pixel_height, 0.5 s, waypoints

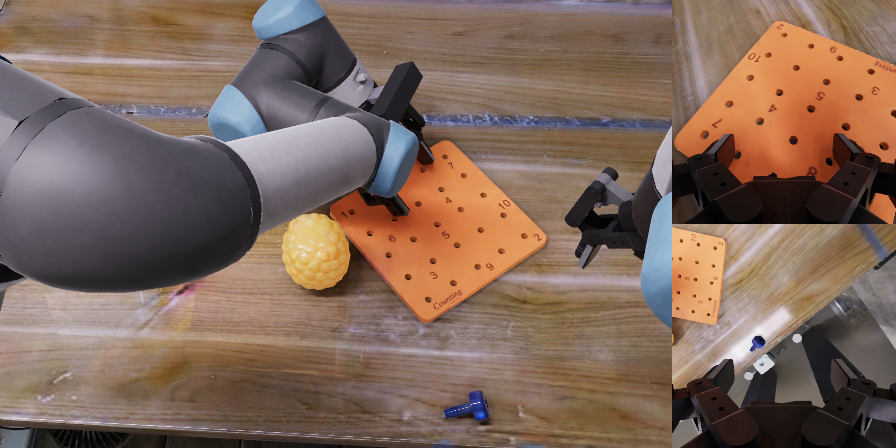R 245 574 313, 0 100 2, 73 1 -68, 85. L 103 847 618, 56 79 -25, -41 0 -91, 85. Camera 881, 0 84 55, 100 0 0

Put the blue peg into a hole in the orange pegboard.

R602307244500431513500 L414185034500500500500
